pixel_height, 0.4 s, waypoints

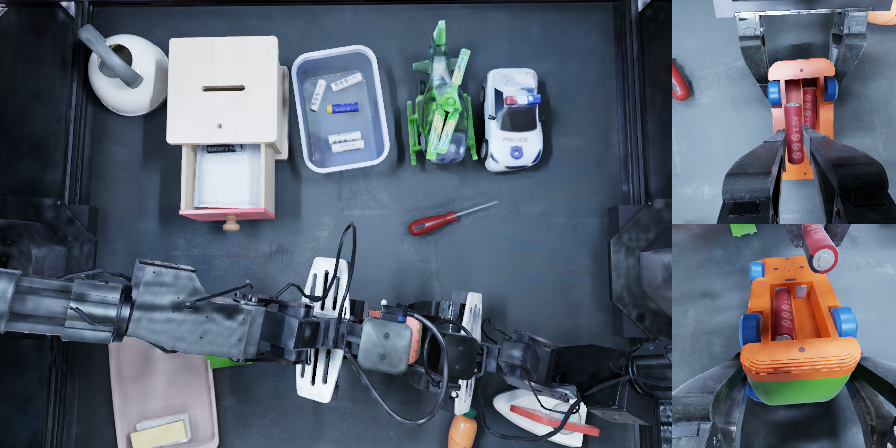R 60 703 -81, -82 55 14, 16 0 99, 60. L 13 631 -62, 52 85 -8, -13 -1 -99, 13. Camera 749, -4 99 11, 100 4 0

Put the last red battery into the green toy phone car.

R397336046500500500459 L369332125499501498487
